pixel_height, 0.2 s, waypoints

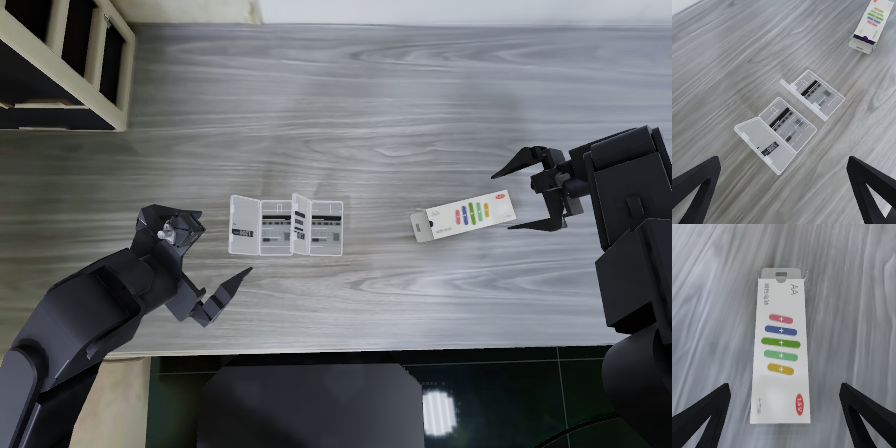R 299 588 143, -63 76 -15, -24 -1 97, 85. L -141 494 56, 51 71 49, 69 0 -73, 100. Base. Camera 636, 3 98 17, 100 -3 0

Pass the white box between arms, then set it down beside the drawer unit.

R508201047500500500501 L219245142500500500499 B500500500
